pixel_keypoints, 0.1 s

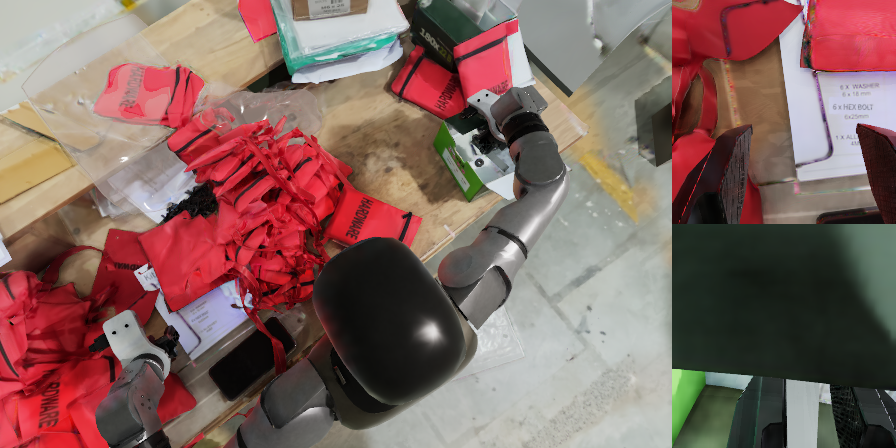R 313 -158 885, -2 23 97, 83 -54 14, 17. L -313 197 747, -24 -16 96, 85 -51 13, 50. Camera 876, -2 -28 -96

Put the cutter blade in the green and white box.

R676356512648392514655386511 L310717500342650501304684500
